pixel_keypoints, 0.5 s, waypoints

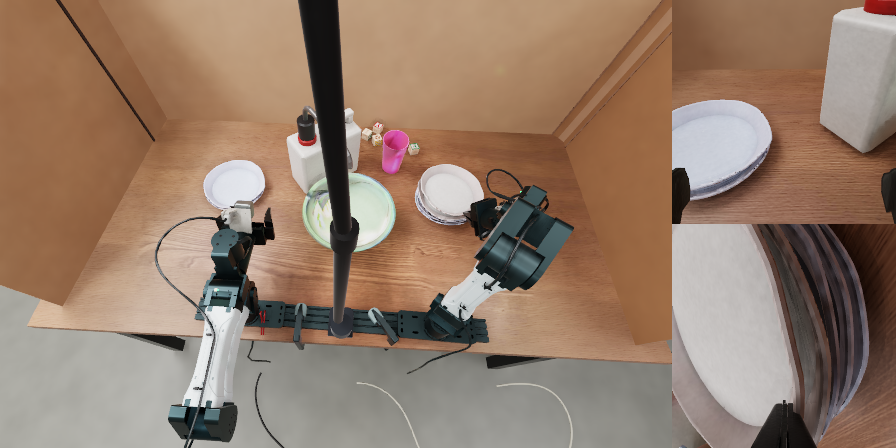R 398 -32 939, -28 -19 94, 24 93 26, 3. L -227 -35 834, 5 -77 64, 100 5 -1, 93. Camera 878, 1 -49 -87

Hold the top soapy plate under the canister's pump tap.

R664490478633477482634484479 L406535500436483500397479500
